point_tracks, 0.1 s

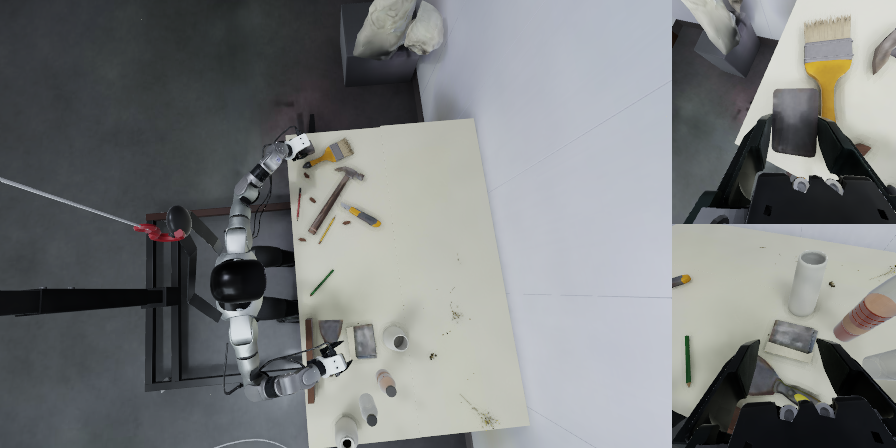R 31 424 1153, 74 -22 64, 41 90 -16, 60. L -123 -298 1373, 51 -26 82, 43 90 2, 45. Camera 1360, 1 -19 -98
0: (317.4, 369.2, 1.077)
1: (340.3, 340.0, 1.160)
2: (350.2, 363.2, 1.147)
10: (286.0, 151.3, 1.274)
11: (308.5, 156.1, 1.374)
12: (301.4, 141.2, 1.372)

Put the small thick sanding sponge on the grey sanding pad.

0: (317.3, 369.1, 1.077)
1: (340.3, 340.1, 1.160)
2: (350.1, 363.0, 1.147)
10: (293.1, 155.9, 1.269)
11: (313.6, 157.4, 1.367)
12: (311.8, 152.5, 1.367)
